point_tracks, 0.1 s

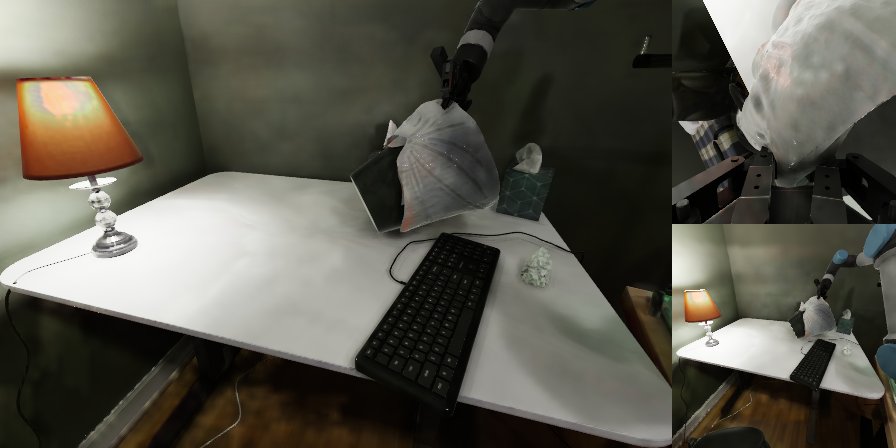R 249 -254 710, -42 89 -18, 59 43 68, 15. Camera 389, 0 -90 -44
0: (465.7, 68.4, 0.732)
1: (444.2, 105.7, 0.698)
2: (449.7, 116.2, 0.722)

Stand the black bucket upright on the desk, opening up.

0: (463.6, 65.3, 0.726)
1: (443.2, 105.3, 0.698)
2: (446.4, 111.3, 0.711)
